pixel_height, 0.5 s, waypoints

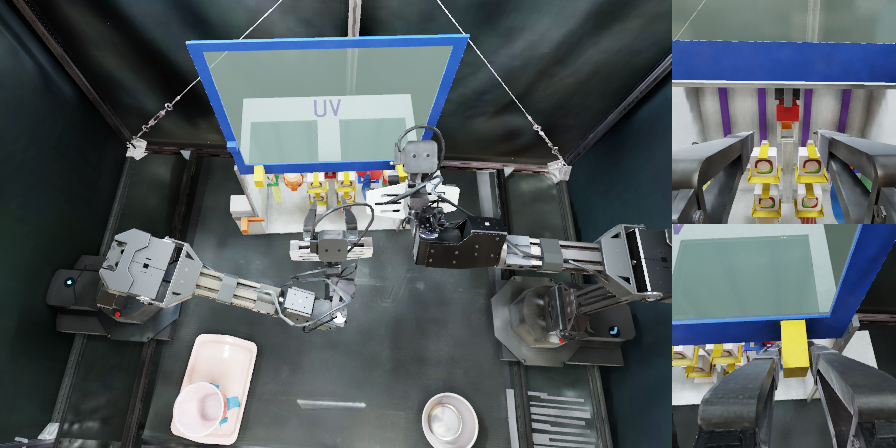R 126 659 380, -2 52 85, 100 -1 3, 16. L -9 712 345, -3 0 100, 100 -1 3, 44. Camera 1000, 1 92 39, 100 -1 0

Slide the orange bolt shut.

R398186299500499501484 L317217274492500501505
